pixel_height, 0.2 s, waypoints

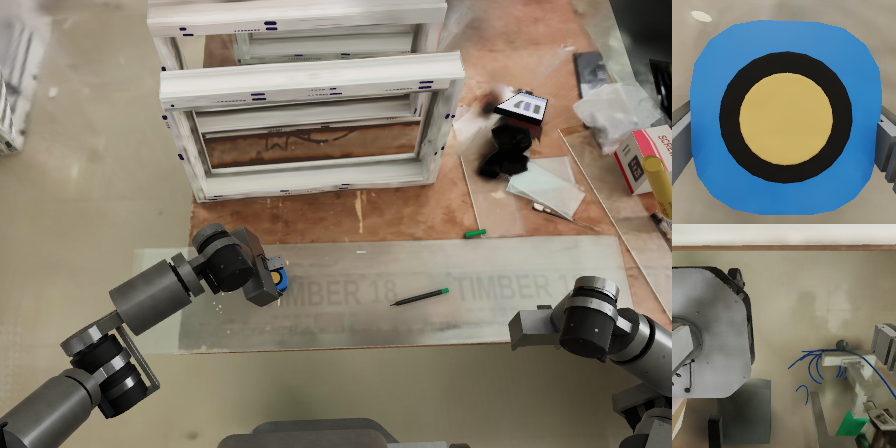R 399 1139 313, 0 100 -1, 100 0 3, 78. L -122 1222 476, 29 95 11, 35 0 -94, 56. Camera 1249, 1 89 45, 100 -1 0

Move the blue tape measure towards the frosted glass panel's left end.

R537345110500500500499 L262279050500500500460
